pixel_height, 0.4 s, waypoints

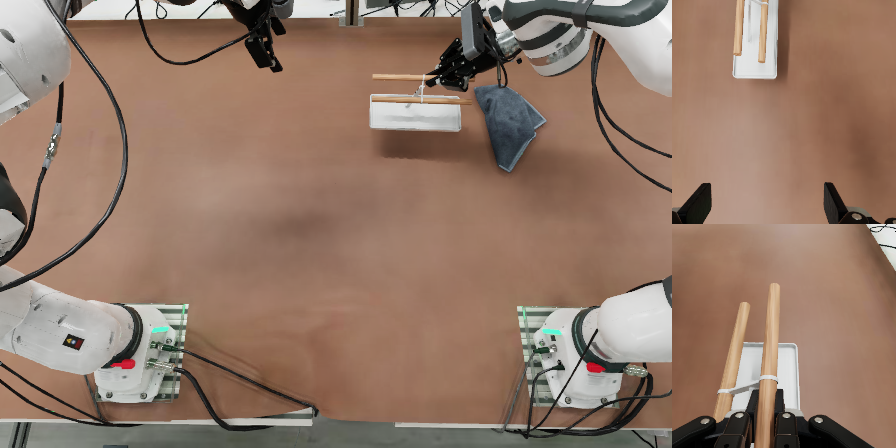R 217 803 635, -71 70 5, 4 -3 100, 16. L -121 647 579, 29 96 0, -4 1 -100, 88. Camera 1029, -1 95 32, 100 1 0

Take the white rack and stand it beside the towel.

R434102146498498500485 L280052383500500500501
